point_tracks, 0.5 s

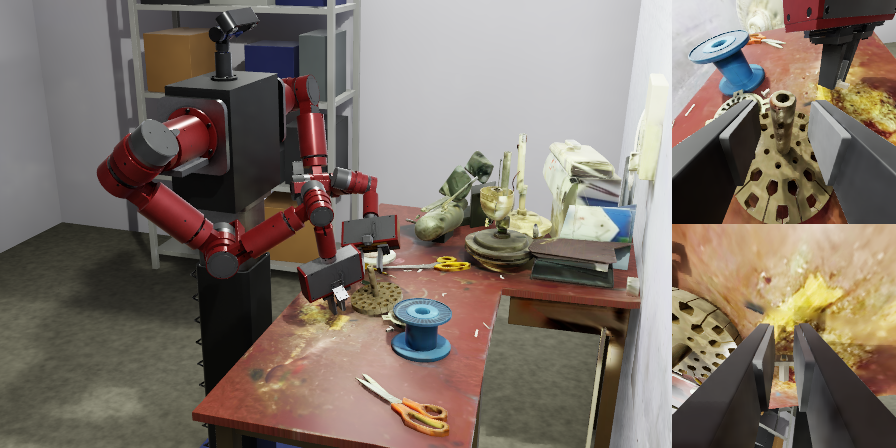R 2 201 1824, 13 81 57, -88 36 -31, 13. L 89 111 1896, -3 79 -61, -97 13 21, 35. Camera 860, 0 -94 -34
0: (330.3, 268.1, 1.755)
1: (342.8, 303.2, 1.829)
2: (331.1, 308.6, 1.819)
10: (370.8, 230.3, 1.970)
11: (360.1, 268.9, 1.902)
12: (381.4, 266.4, 1.890)

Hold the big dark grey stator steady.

0: (291.5, 268.7, 1.795)
1: (321.8, 291.8, 1.870)
2: (315.4, 300.9, 1.861)
10: (370.8, 234.0, 1.961)
11: (365.5, 272.2, 1.890)
12: (376.0, 271.0, 1.885)
